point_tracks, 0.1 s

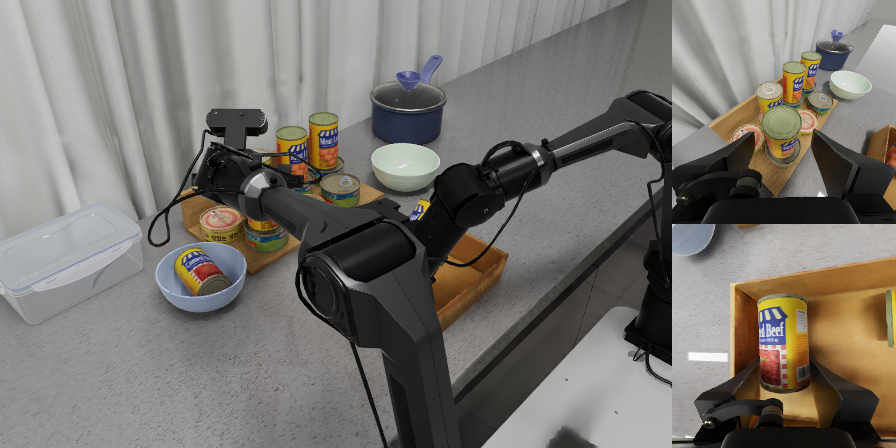R 70 113 886, -40 67 63, 68 -25 69, 53. L -120 -66 941, 6 -5 100, 100 4 -6, 67. Camera 623, 0 -82 -57
0: (424.9, 248.8, 0.810)
1: (367.9, 311.0, 0.860)
2: (399.8, 293.9, 0.911)
10: (240.4, 179.3, 0.821)
11: (285.8, 182.2, 0.938)
12: (229.5, 180.2, 0.943)

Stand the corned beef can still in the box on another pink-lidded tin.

0: (440.6, 223.1, 0.790)
1: (385.0, 281.0, 0.852)
2: (398.9, 274.5, 0.876)
10: (256.8, 175.8, 0.796)
11: (308.2, 177.6, 0.908)
12: (250.5, 180.1, 0.921)
